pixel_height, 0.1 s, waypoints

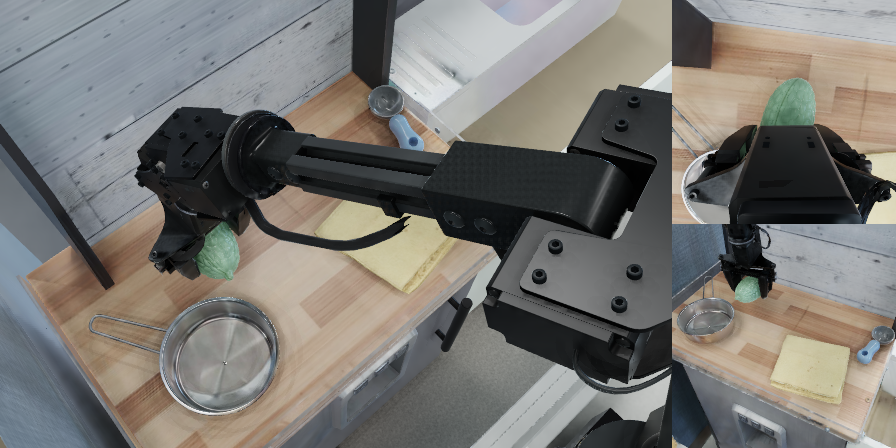R -107 493 236, -5 100 8, 68 -2 73, 45. Camera 552, -1 89 45, 100 1 0

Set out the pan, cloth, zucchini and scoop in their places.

R354211066500505504455
